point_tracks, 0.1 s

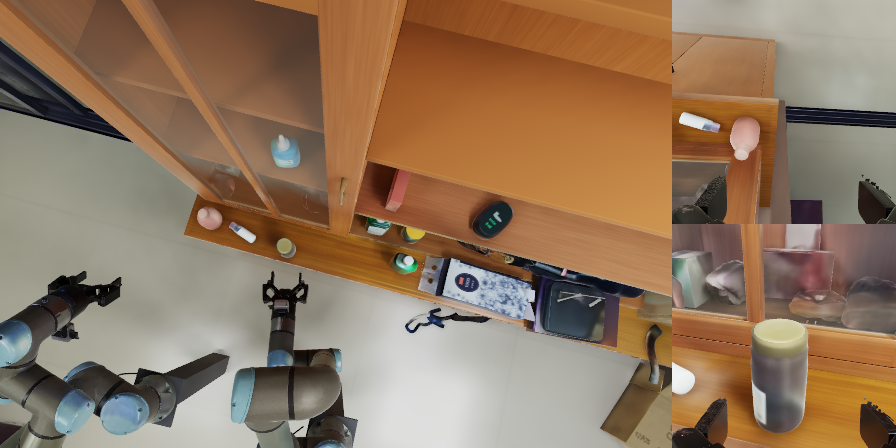R -165 167 1411, 1 -81 58, 100 1 0, 87. L -602 138 1079, 7 -30 95, -98 -19 2, 88. Camera 1919, 0 -18 -98
0: (284.2, 306.6, 1.341)
1: (271.1, 273.4, 1.411)
2: (302.9, 273.7, 1.411)
10: (71.3, 299.6, 0.965)
11: (82.5, 273.7, 1.080)
12: (123.0, 281.6, 1.078)

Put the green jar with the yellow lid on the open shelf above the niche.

0: (280.8, 307.4, 1.357)
1: (267.9, 274.6, 1.427)
2: (299.4, 274.7, 1.427)
10: (71.3, 299.6, 0.965)
11: (82.5, 273.7, 1.080)
12: (123.0, 281.5, 1.078)
